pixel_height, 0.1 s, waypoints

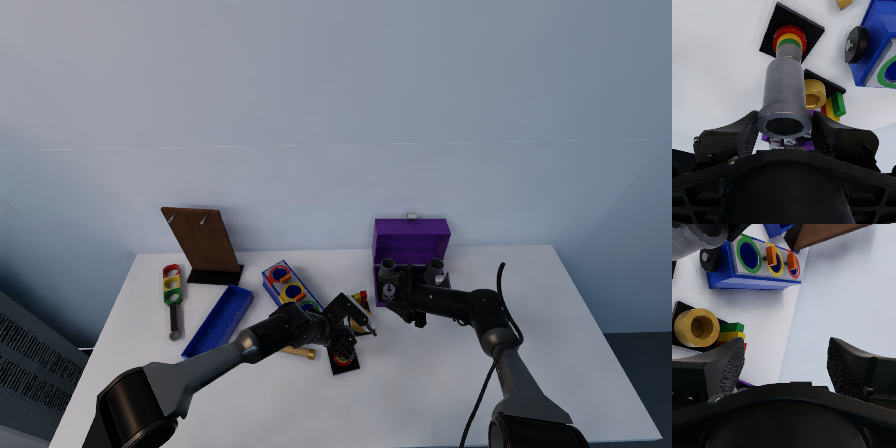R 123 692 412, -71 52 49, -24 -82 53, 65. L 18 764 340, 43 86 29, -63 5 77, 52. Camera 916, 0 74 67, 100 0 0

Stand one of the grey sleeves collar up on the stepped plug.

R389292223500500500501 L344335143506504502487
